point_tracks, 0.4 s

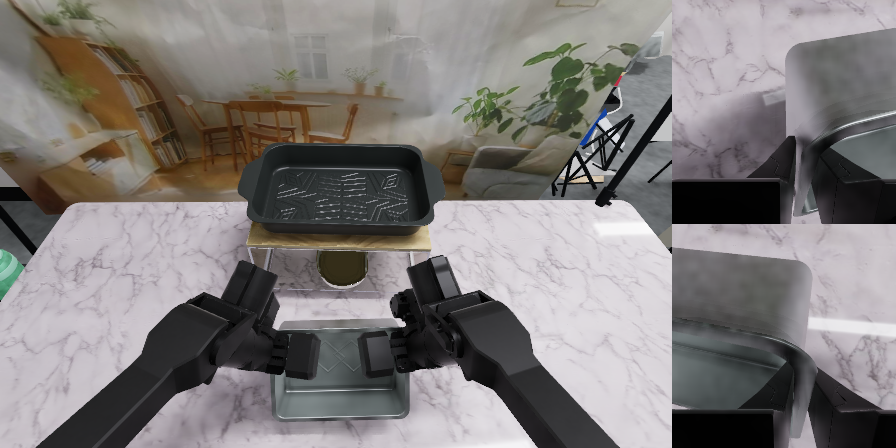R 112 217 605, -21 42 88, 97 -3 25, 4. L -102 220 609, 22 41 89, 97 2 -25, 5. Camera 721, -1 -68 -73
0: (436.0, 345.4, 0.499)
1: (396.4, 355.1, 0.602)
2: (409.9, 353.4, 0.608)
10: (243.0, 347.8, 0.503)
11: (282.2, 356.1, 0.606)
12: (268.4, 354.4, 0.612)

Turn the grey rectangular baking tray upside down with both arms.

0: (434.8, 364.6, 0.509)
1: (396.2, 341.8, 0.624)
2: (407.0, 339.5, 0.629)
10: (245.9, 365.3, 0.512)
11: (283.4, 341.3, 0.627)
12: (272.6, 339.2, 0.632)
